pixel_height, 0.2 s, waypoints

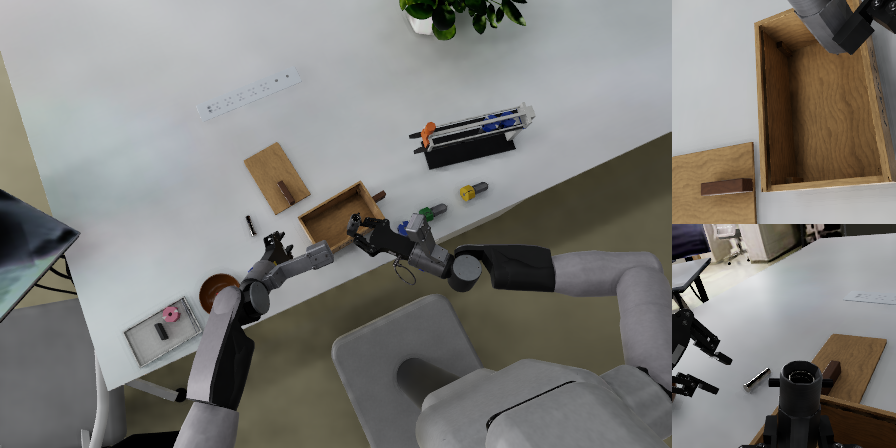R 46 963 204, -89 18 41, 45 24 86, 25. L -118 994 177, 16 80 58, 43 47 -77, 29. Camera 1120, 0 98 22, 100 0 0

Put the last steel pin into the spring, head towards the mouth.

R356228157500500500487 L281242120493484493499
